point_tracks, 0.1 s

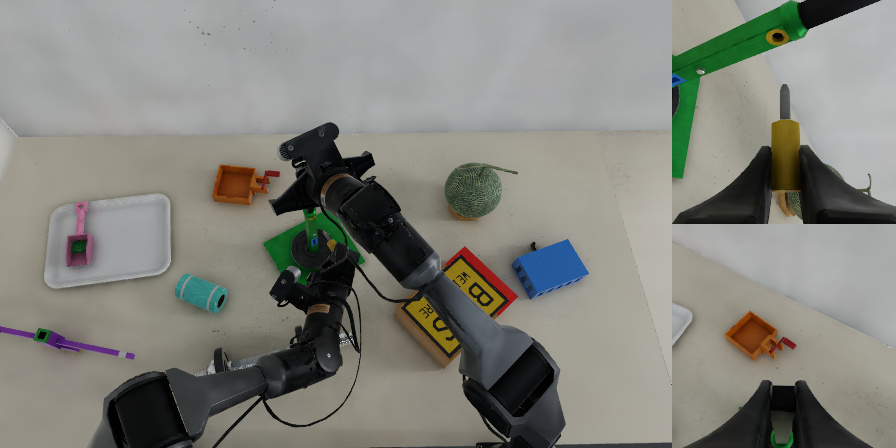R -46 -83 814, -38 -32 87, 86 -46 21, 12. L 4 53 920, 17 -67 72, 42 -61 -67, 14. Camera 1046, 0 -43 -90
0: (335.7, 190.7, 0.710)
1: (297.6, 175.4, 0.811)
2: (315.4, 166.4, 0.817)
10: (326.2, 306.8, 0.834)
11: (342.5, 248.0, 0.909)
12: (334.4, 259.1, 0.932)

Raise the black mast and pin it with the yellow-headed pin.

0: (335.4, 188.6, 0.703)
1: (300.0, 171.6, 0.804)
2: (311.2, 165.9, 0.809)
10: (320.4, 300.3, 0.841)
11: (335.4, 244.8, 0.920)
12: (330.7, 251.2, 0.934)
